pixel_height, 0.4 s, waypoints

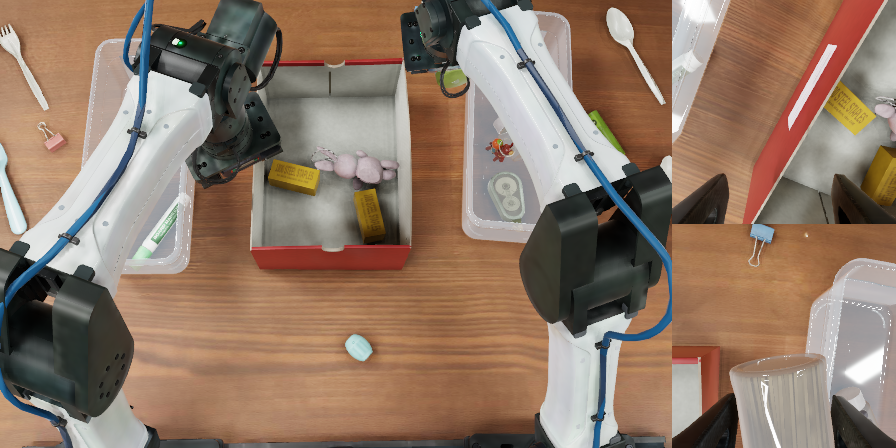R 137 743 470, 14 89 43, 98 -17 3, 44. L -117 753 321, 0 100 9, 89 -4 46, 51. Camera 906, 0 95 31, 100 0 0

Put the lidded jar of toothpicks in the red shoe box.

R391052186517504488456 L170183168499534497501
